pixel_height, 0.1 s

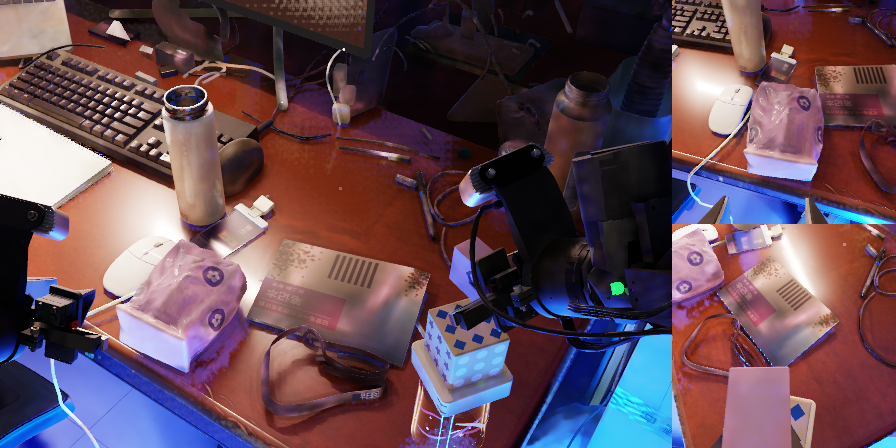R 131 473 452, -41 64 65, 85 0 53, 19. L -238 499 453, 28 49 82, 94 0 -33, 37. Camera 719, 0 68 74, 100 0 0

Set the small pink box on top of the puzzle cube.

R474289228500520502494 L067293221500500500498
